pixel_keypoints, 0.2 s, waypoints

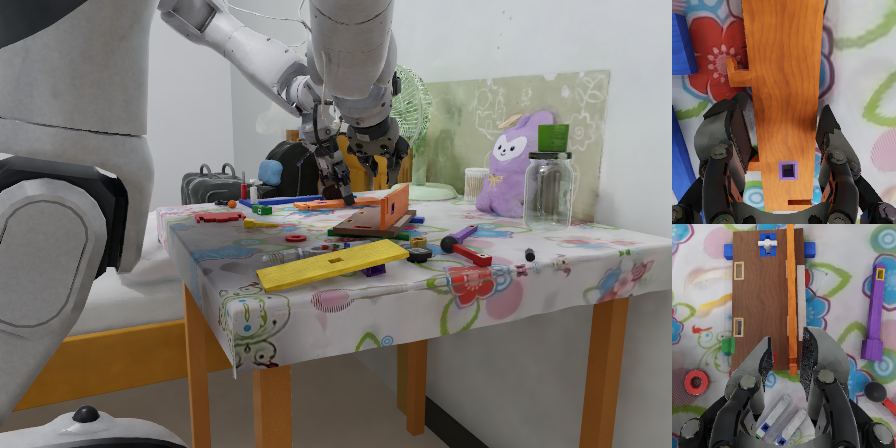R 79 -87 872, 24 51 83, 94 8 -32, 23. L 17 -58 1210, 31 89 35, 46 18 -87, 53. Camera 207, 0 -98 -20

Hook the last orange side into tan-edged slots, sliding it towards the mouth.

R511339479516395494544399491 L492369485513446499505443473
